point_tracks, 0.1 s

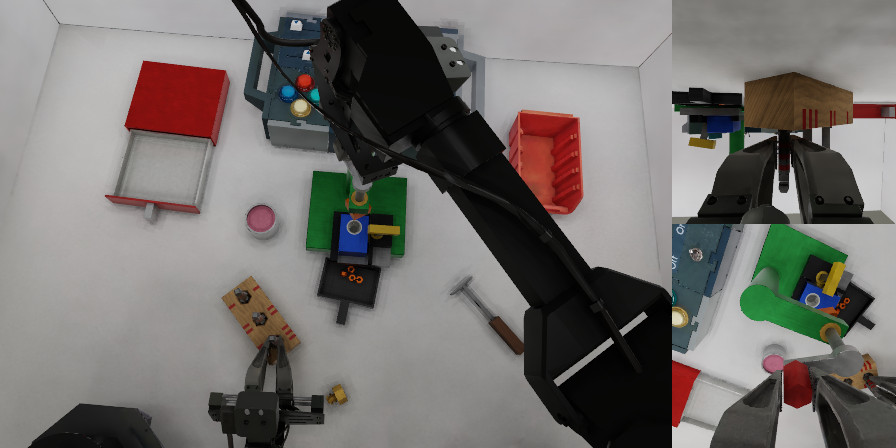R 14 -91 554, -1 29 96, 34 90 -27, 18. L -89 176 694, 3 -79 61, -100 -3 0, 10. Camera 774, 1 -29 -96
0: (352.8, 86.6, 0.439)
1: (342.4, 131.6, 0.559)
2: (353.6, 159.3, 0.549)
10: (264.7, 432.5, 0.620)
11: (264.0, 344.8, 0.694)
12: (284.8, 345.5, 0.694)

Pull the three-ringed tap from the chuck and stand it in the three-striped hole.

0: (355.0, 86.7, 0.441)
1: (346.3, 137.6, 0.558)
2: (352.3, 152.4, 0.553)
10: (264.5, 432.4, 0.621)
11: (255.6, 344.5, 0.694)
12: (292.9, 345.6, 0.694)
